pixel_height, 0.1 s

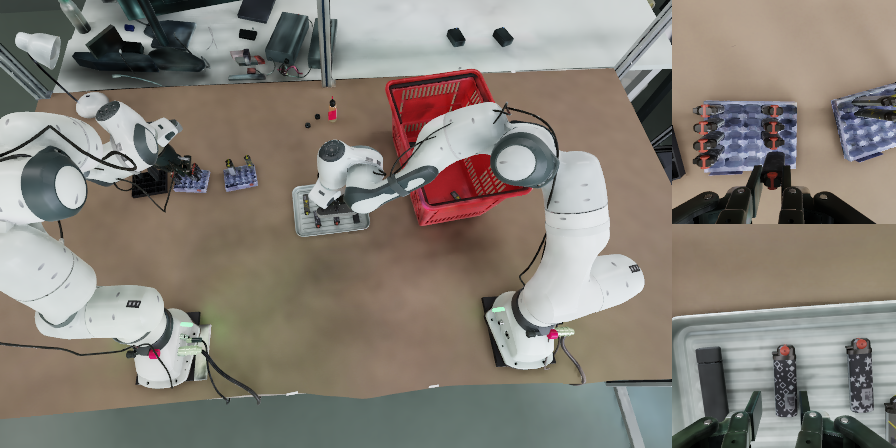R -11 1141 560, 1 100 0, -100 1 -10, 36. L -522 1064 666, 17 98 9, 98 -17 -2, 20. Camera 1166, -1 91 41, 100 1 0

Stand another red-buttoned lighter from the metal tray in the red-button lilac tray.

R335210018500501501501 L188175084500502500481
